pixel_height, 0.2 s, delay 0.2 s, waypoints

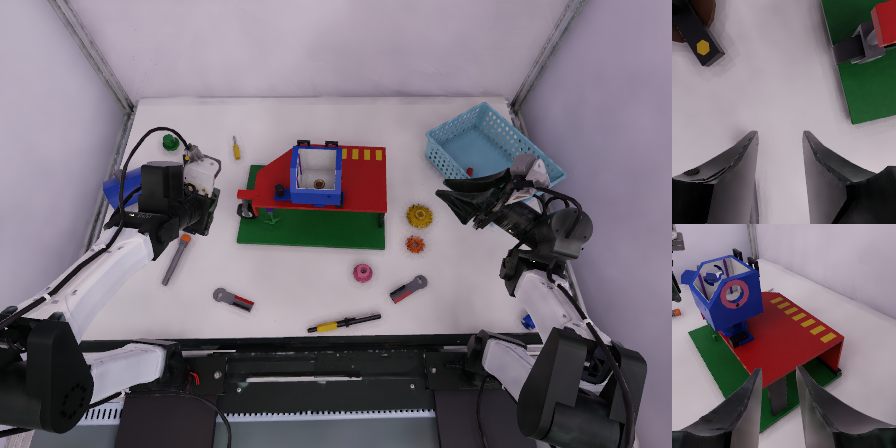R 214 584 384, -79 -13 60, 60 1 80, 25. L -289 732 408, 8 73 68, 94 17 -30, 30. Camera 837, 1 88 47, 100 -1 0

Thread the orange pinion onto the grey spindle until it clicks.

R449188253500500501499 L179227084453499514499
